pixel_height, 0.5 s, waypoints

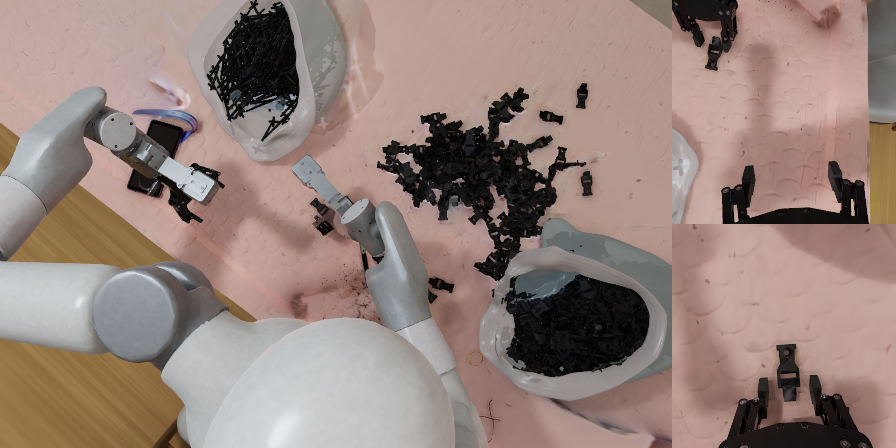R -17 1166 242, -30 91 30, 71 0 71, 39. L -245 1063 245, 43 86 -25, -50 -1 -87, 70. Camera 1194, 0 98 18, 100 0 0

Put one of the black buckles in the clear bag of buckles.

R326213011500499500499 L206200130500500500501
